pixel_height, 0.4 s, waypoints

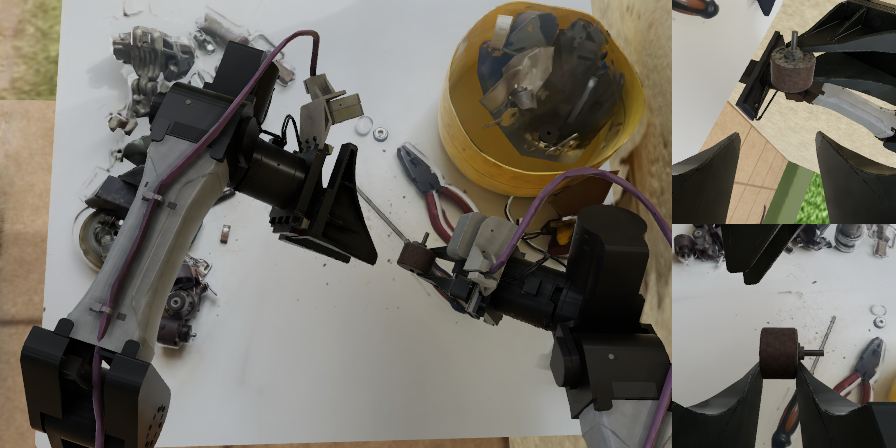R 101 765 132, -85 37 38, 40 -4 92, 24. L 20 751 147, 85 45 -27, 41 -89 -19, 57. Camera 953, 0 97 23, 100 0 0

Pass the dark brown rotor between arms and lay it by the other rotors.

R424275199507494504476 L372244209501504490499
